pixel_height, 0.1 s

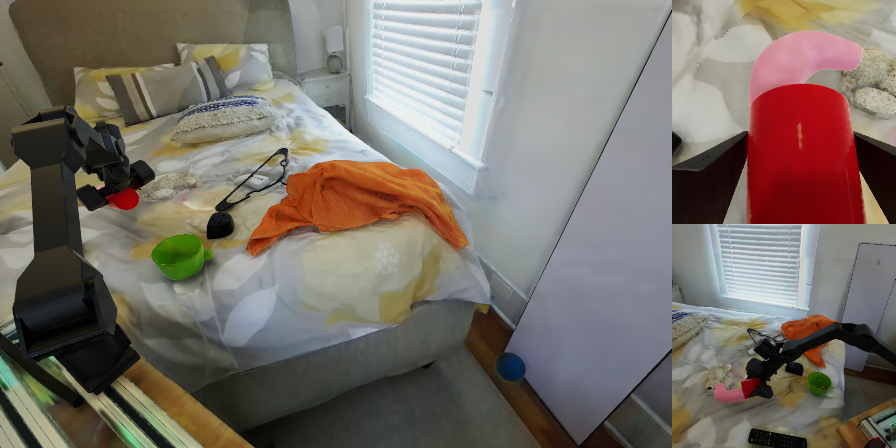R -658 429 807, -55 71 44, 58 -5 81, 71. Camera 535, -5 58 81, 100 8 0

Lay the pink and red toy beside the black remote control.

R091210095500489500459
